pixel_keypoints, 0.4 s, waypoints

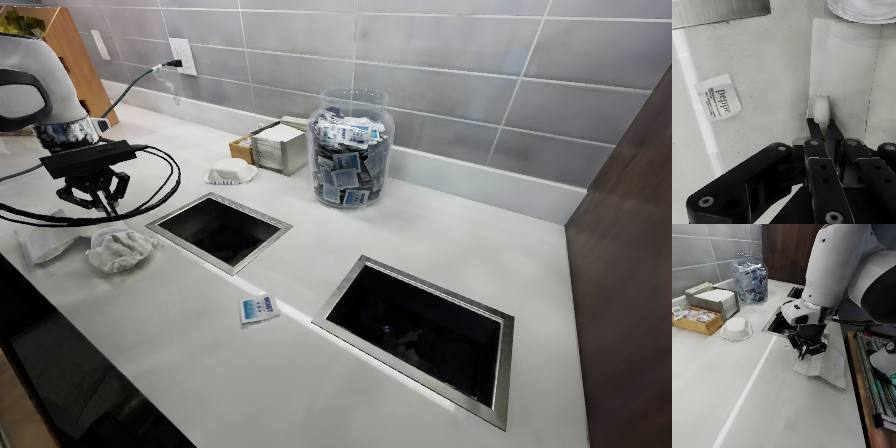R -529 -26 642, -3 80 60, -64 45 -62, 9. Camera 400, 3 -79 -61

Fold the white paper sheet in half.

R259406526290472520280478530
